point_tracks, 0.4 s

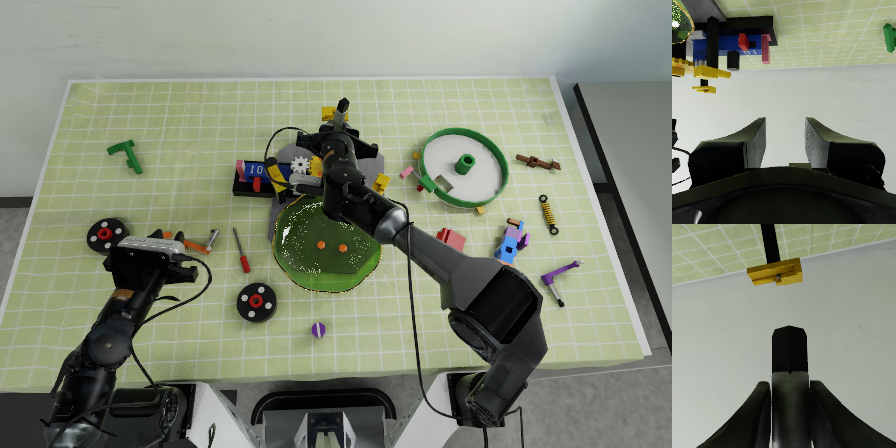R 1 -184 762, -3 -63 77, -98 -13 -14, 20. L -289 25 690, 10 -65 75, -99 -13 2, 30. Camera 868, 3 -41 -91
0: (338.9, 159.9, 0.669)
1: (346.7, 129.6, 0.764)
2: (326.3, 126.2, 0.759)
10: (136.4, 292.6, 0.600)
11: (155.3, 236.6, 0.691)
12: (183.8, 240.3, 0.690)

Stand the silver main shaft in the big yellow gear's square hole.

0: (330.6, 168.8, 0.710)
1: (336.2, 139.4, 0.805)
2: (326.3, 138.5, 0.804)
10: (136.4, 292.6, 0.600)
11: (155.1, 236.6, 0.691)
12: (183.9, 240.3, 0.690)
